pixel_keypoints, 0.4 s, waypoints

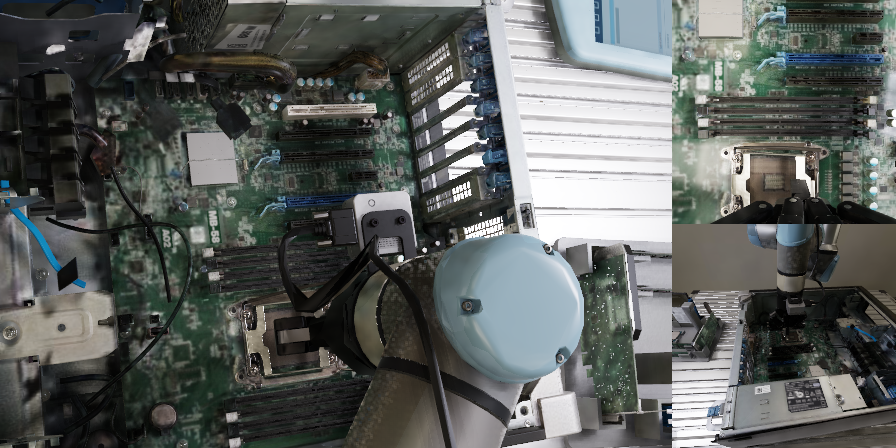R -10 91 725, -33 16 93, 94 -7 35, 0. Camera 745, 34 -16 -93

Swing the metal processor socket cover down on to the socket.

R540651508475664507497660507
